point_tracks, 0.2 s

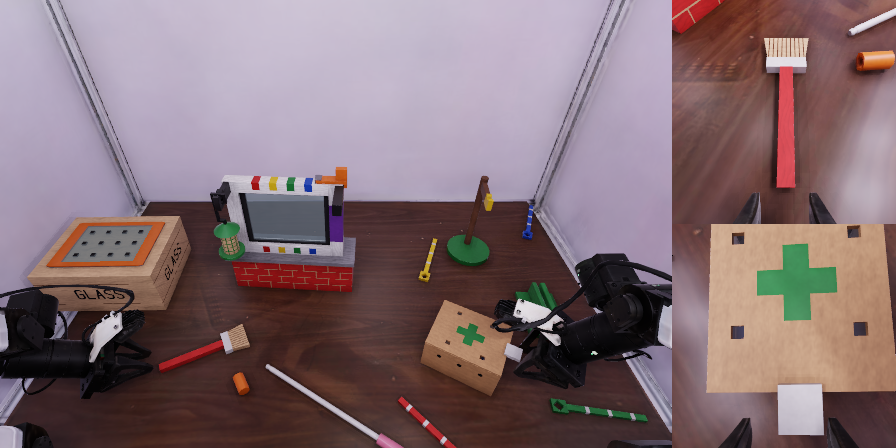R 317 228 644, -43 51 75, 51 -55 66, 47. L -344 245 685, 70 27 66, 44 57 -70, 30. Camera 663, -1 -77 -64
0: (590.5, 339.2, 0.555)
1: (520.9, 375.8, 0.622)
2: (528.2, 344.5, 0.667)
10: (64.9, 359.3, 0.606)
11: (144.8, 373.1, 0.668)
12: (142.2, 350.4, 0.702)

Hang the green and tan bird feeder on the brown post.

0: (603.4, 323.7, 0.532)
1: (524.3, 354.1, 0.607)
2: (536.4, 324.3, 0.648)
10: (64.9, 359.2, 0.606)
11: (144.8, 373.1, 0.668)
12: (142.3, 350.3, 0.702)
